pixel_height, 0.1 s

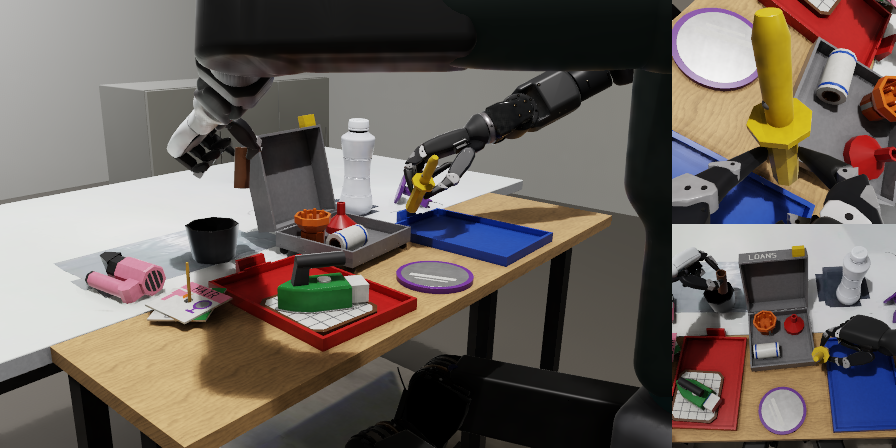R 134 257 1007, -43 74 -52, -90 -34 26, 19, tips 20 73 204, 16 114 201, 3 69 135, -20 76 137, -43 84 138. L -144 182 953, 41 61 68, -85 0 52, 21, tips 7 90 184, 10 133 180, 20 97 133, 42 104 129, 65 111 125. Camera 349, 0 29 96, 100 0 0

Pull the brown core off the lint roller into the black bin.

R417192095500500500481t500500500i500500500l500500500 L228161156495494498479t500500500i500500500
